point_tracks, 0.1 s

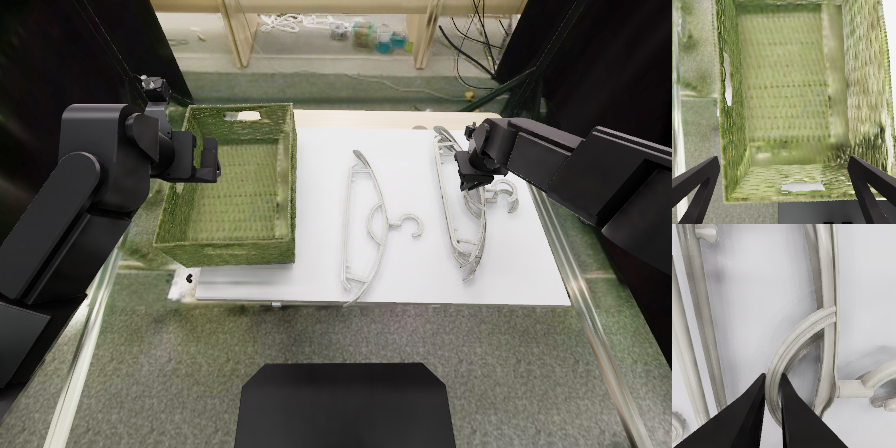R 315 -91 725, -1 49 87, 100 0 1, 12. L -250 -90 500, -1 7 100, 100 0 1, 99. Base. Camera 620, 0 -50 -87
0: (488.1, 151.9, 0.621)
1: (459.4, 186.5, 0.725)
2: (472.4, 186.5, 0.725)
10: (140.2, 147.0, 0.380)
11: (222.4, 170.2, 0.500)
12: (150.7, 170.4, 0.499)
base: (0.000, 0.000, 0.000)

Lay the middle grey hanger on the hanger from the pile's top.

0: (488.1, 151.9, 0.620)
1: (456.5, 186.5, 0.725)
2: (475.2, 186.5, 0.725)
10: (153.8, 145.9, 0.382)
11: (219.7, 170.5, 0.502)
12: (174.4, 171.0, 0.501)
base: (0.000, 0.000, 0.001)
